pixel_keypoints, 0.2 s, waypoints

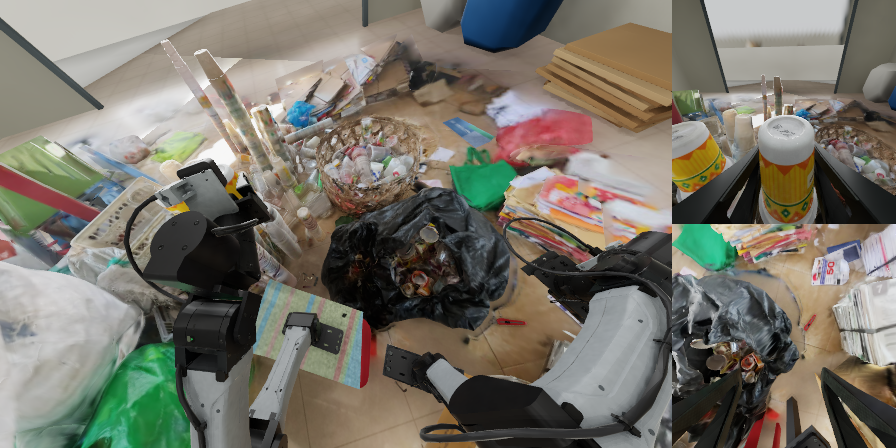R 493 138 444, 44 22 87, 51 74 -44, 81. L -197 -73 358, -35 -79 51, 92 -38 4, 51. Camera 966, -14 -48 -87

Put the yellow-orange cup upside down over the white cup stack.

R752590495694560499744621483 L401524513408436510378455505
